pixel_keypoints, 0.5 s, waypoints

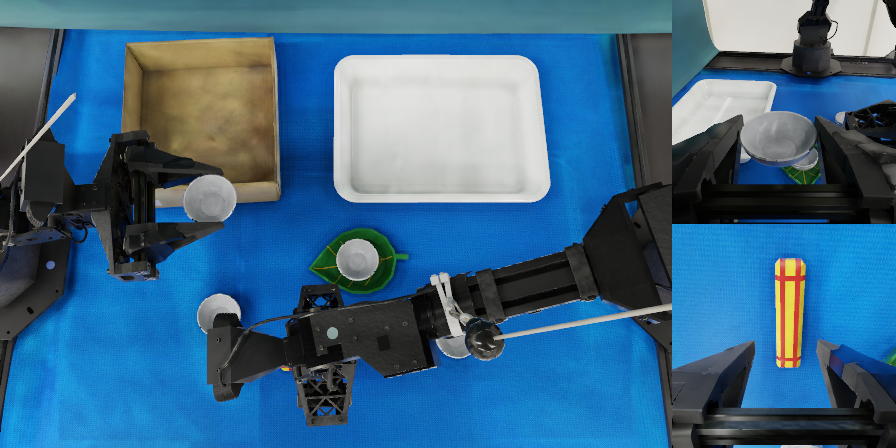R -12 168 735, 0 29 96, -6 -96 29, 46. L -131 -26 620, 100 -9 3, 9 96 -28, 53. Camera 798, 0 -28 -96

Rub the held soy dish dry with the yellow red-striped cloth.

R489691532493739529490666526 L261478500376484509376440491
